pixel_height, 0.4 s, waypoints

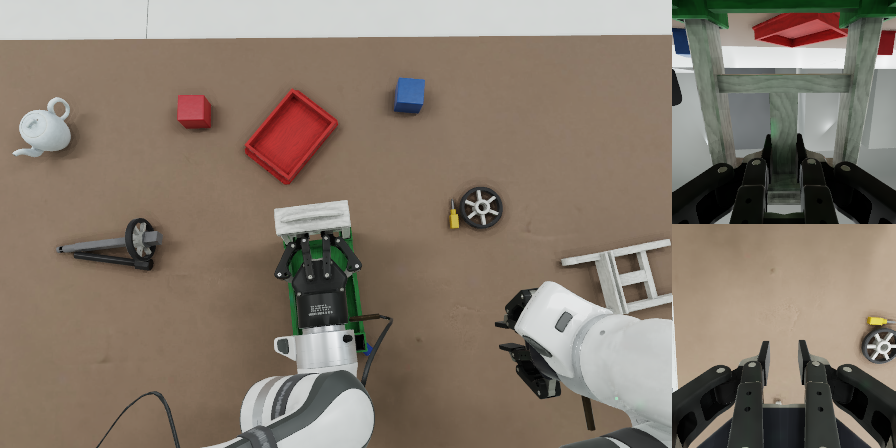R 242 668 -83, -15 99 -2, -13 0 99, 29. L -38 710 87, -11 13 99, -99 0 -11, 21. Camera 873, 0 99 12, 100 0 0

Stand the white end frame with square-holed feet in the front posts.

R508335205500500500499 L314222150500499501479
